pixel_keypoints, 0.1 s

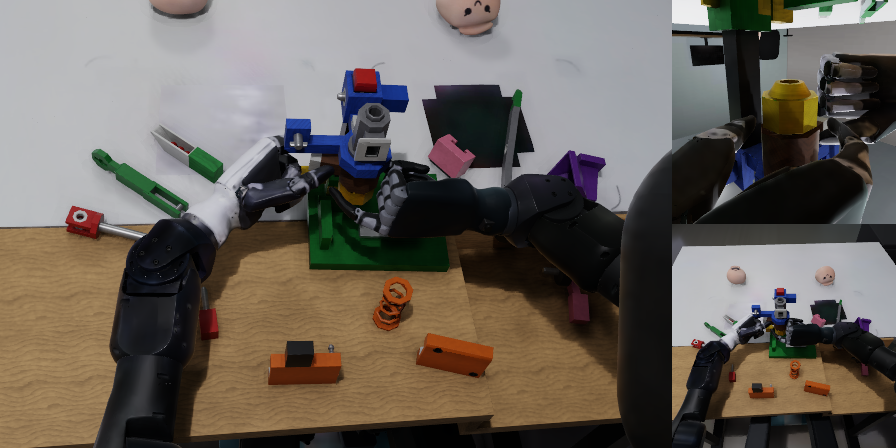R 27 -55 902, -74 -57 36, -67 58 -46, 58, tips -3 87 171, -5 161 186, -16 93 120, -33 96 122, -55 97 120. L -7 -71 877, 99 -3 -15, 6 -83 56, 16, tips 0 114 157, 0 155 167, 8 104 106, 27 105 107, 46 109 110. Camera 849, 13 -54 -83

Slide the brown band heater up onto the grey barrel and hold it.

R606519499548402502501462499t500501500i500500500 L393413500497396494495417505t500500500i500500500
